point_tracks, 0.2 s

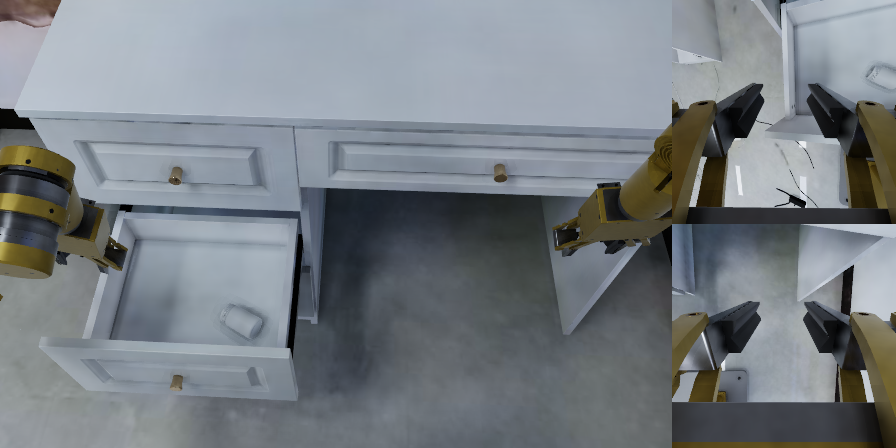R 361 33 890, 15 25 96, 99 -6 -14, 47. L -363 53 901, -26 27 93, 95 23 20, 47. Camera 649, 0 -54 -84
0: (611.9, 226.4, 0.775)
1: (564.3, 248.1, 0.895)
2: (613.0, 245.4, 0.886)
10: (74.0, 240.2, 0.790)
11: (108.7, 265.9, 0.908)
12: (60.8, 255.7, 0.894)

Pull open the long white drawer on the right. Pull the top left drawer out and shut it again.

0: (569.0, 212.1, 0.763)
1: (529.1, 225.0, 0.886)
2: (578.8, 220.2, 0.875)
10: (124.3, 219.9, 0.792)
11: (145.2, 236.5, 0.914)
12: (97.8, 223.2, 0.894)
